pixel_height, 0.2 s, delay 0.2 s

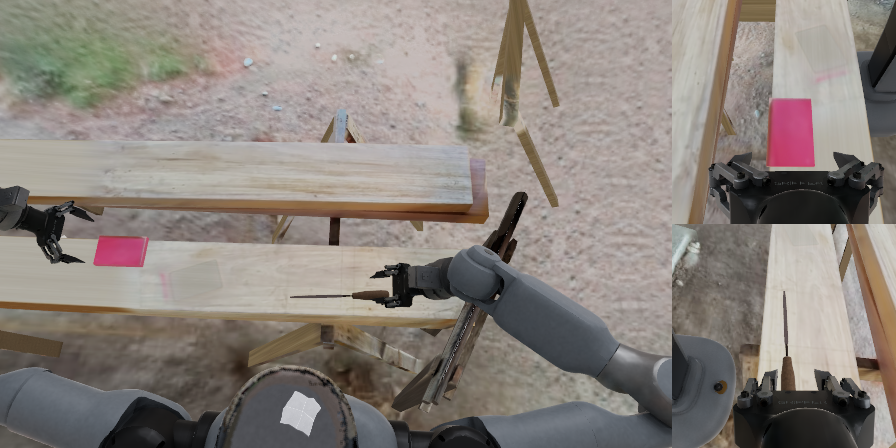R 94 1115 326, -57 81 15, 1 -18 98, 46. L -567 1112 437, 47 88 0, -1 1 -100, 102. Camera 1185, 1 92 40, 100 -1 0

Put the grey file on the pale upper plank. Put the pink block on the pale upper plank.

R370294021498496500500 L118250020499501501500
